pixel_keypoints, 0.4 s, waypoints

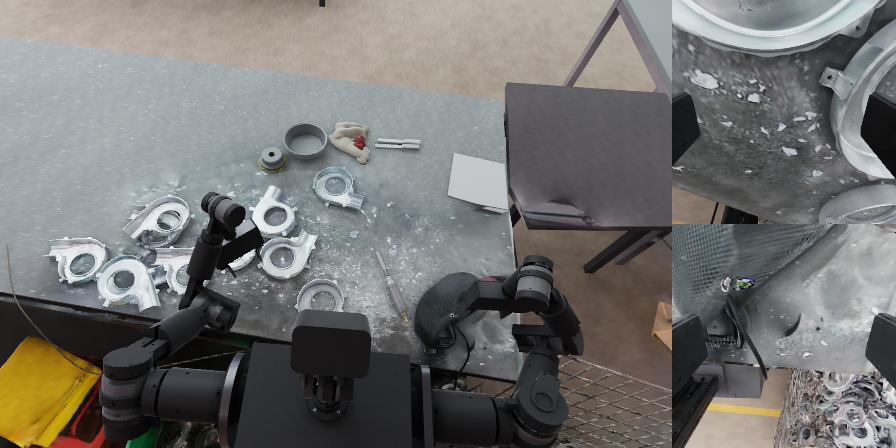R 406 239 1093, -4 51 86, 100 7 1, 86. L -282 129 1265, 11 61 79, 82 -50 27, 86. Camera 1216, 2 -52 -86

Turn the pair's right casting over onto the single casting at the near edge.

R666608500629629500667633500 L417526502441545503414575494
